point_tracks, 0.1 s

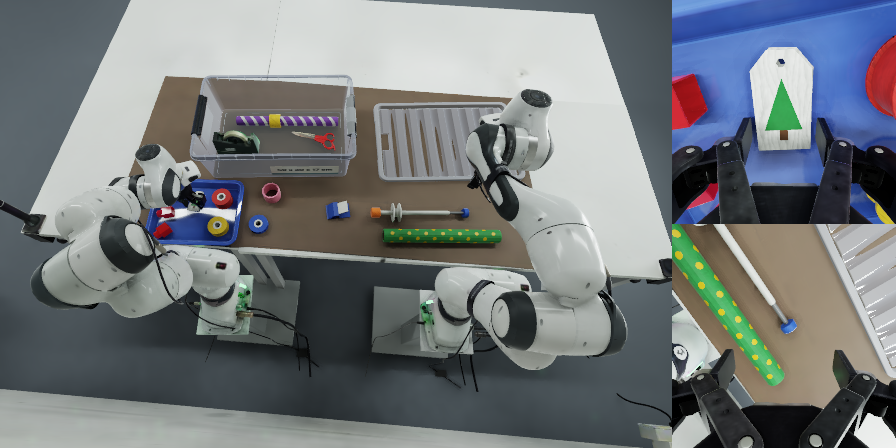R 441 -149 1074, -2 40 92, 52 -78 35, 88. L -533 -71 1278, 0 39 92, 98 18 -7, 56. Camera 1171, 1 -39 -92
0: (492.7, 154.5, 0.964)
1: (469.3, 189.6, 1.055)
2: (482.0, 164.4, 1.093)
10: (180.7, 189.7, 1.168)
11: (203.6, 207.0, 1.275)
12: (184.3, 203.3, 1.281)

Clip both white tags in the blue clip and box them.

0: (492.8, 154.5, 0.964)
1: (469.3, 189.6, 1.055)
2: (482.1, 164.4, 1.093)
10: (181.8, 191.2, 1.178)
11: (204.5, 208.3, 1.285)
12: (185.1, 204.6, 1.291)
